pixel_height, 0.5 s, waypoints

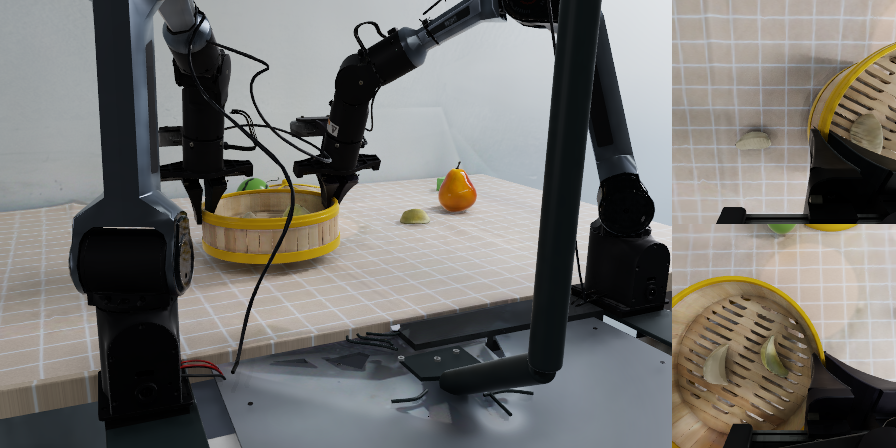R -10 216 969, -17 91 38, 90 -1 44, 8. L -201 216 877, -11 97 23, 91 0 42, 8. Camera 293, 0 25 97, 100 0 0

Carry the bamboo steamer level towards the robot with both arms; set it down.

R330218048499502500492 L204232049499499498492
